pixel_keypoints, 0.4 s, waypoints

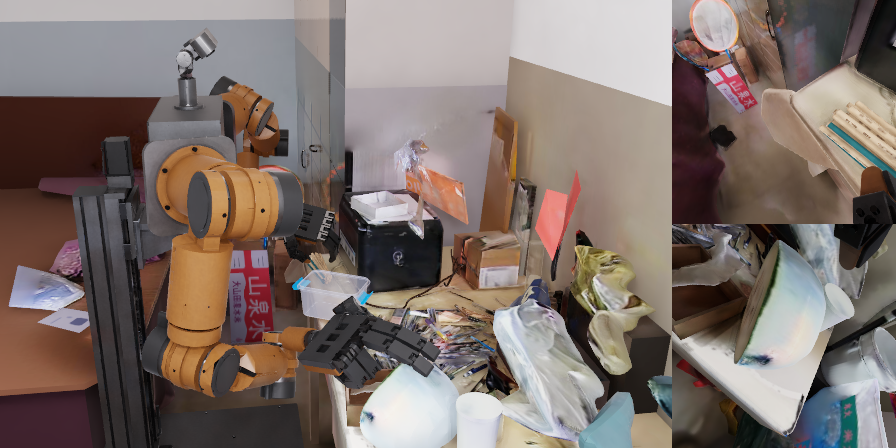R 130 279 1355, 76 57 30, -12 -33 94, 150, tips -94 -46 167, -184 -207 115, -160 -231 111, -37 -90 43, -19 -109 34. L -64 109 2390, 2 72 69, 94 -25 23, 69, tips -97 70 152, -116 142 157, -90 158 151, -37 91 42, -18 109 35. Camera 984, 0 -94 -34

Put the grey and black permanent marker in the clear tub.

Rt500500500i500500500m500500501r500500499l500500500 L473482478492518471470529476r500500500l500500500
